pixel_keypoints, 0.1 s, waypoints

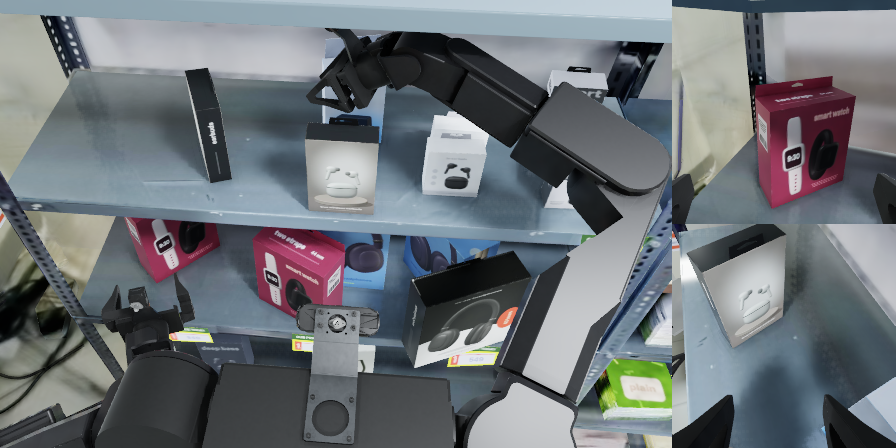R -24 -215 918, -78 12 62, 37 -71 60, 51. L -340 111 1054, -27 -73 63, 96 -20 19, 99. Camera 1124, 0 -65 -76

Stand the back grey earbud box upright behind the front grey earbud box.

R527257501457317498474277502 L318675519344583523278606518
